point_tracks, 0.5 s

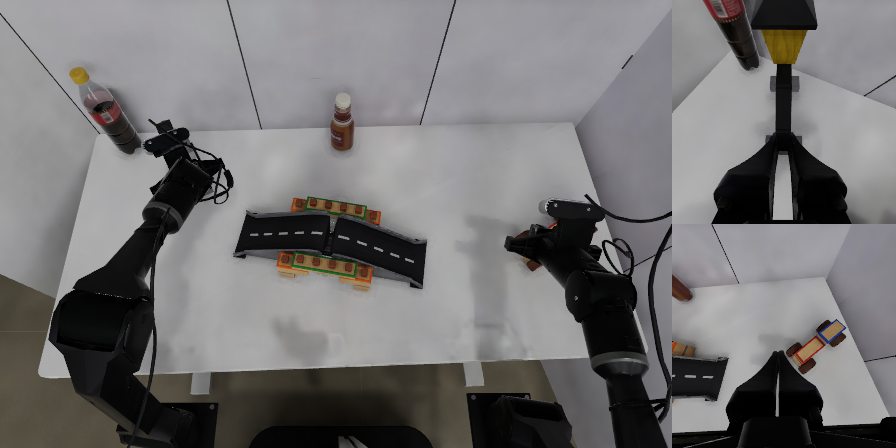R 354 13 737, 7 -35 93, 99 11 -3, 0. L -309 -104 874, -32 -16 93, 87 -43 23, 11. Camera 852, 0 -43 -90
0: (566.3, 260.8, 0.625)
1: (530.2, 231.0, 0.738)
2: (541.7, 232.2, 0.737)
10: (187.8, 177.8, 0.762)
11: (195.4, 171.6, 0.878)
12: (181.4, 177.6, 0.871)

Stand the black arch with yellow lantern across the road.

0: (566.3, 260.8, 0.625)
1: (530.2, 230.9, 0.738)
2: (541.7, 232.1, 0.737)
10: (216.8, 180.4, 0.717)
11: (224.0, 172.6, 0.832)
12: (214.2, 175.5, 0.829)
